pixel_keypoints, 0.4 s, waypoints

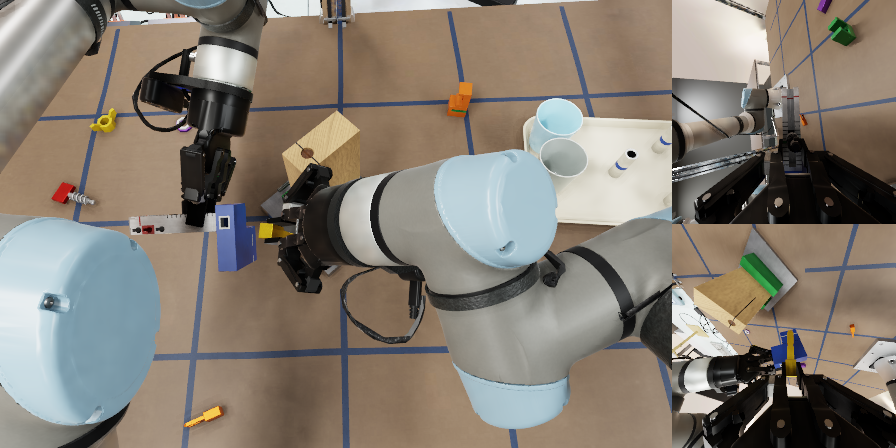R -67 9 573, -57 6 82, -9 99 -14, 18. L -178 -8 658, -19 98 8, 11 -6 99, 27. Camera 809, -4 -41 -91

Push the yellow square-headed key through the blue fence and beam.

R447509449367492412368519423 L381356500368491480362492521
